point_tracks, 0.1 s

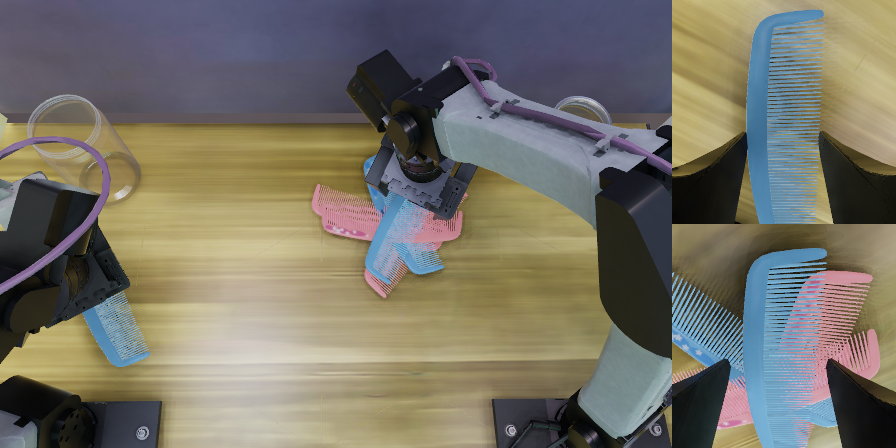R 107 -36 747, 19 12 98, 87 44 -22, 72. L -306 76 673, -26 -9 96, 87 -46 19, 53. Camera 717, 1 -36 -93
0: (408.4, 181.3, 0.630)
1: (383.6, 184.1, 0.757)
2: (443.5, 212.4, 0.737)
10: (72.0, 307.4, 0.558)
11: (119.8, 270.4, 0.681)
12: (63.9, 298.5, 0.666)

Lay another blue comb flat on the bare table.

0: (409.0, 181.9, 0.630)
1: (383.1, 185.4, 0.757)
2: (443.6, 213.6, 0.737)
10: (72.1, 307.4, 0.558)
11: (115.9, 272.5, 0.680)
12: (68.1, 296.5, 0.667)
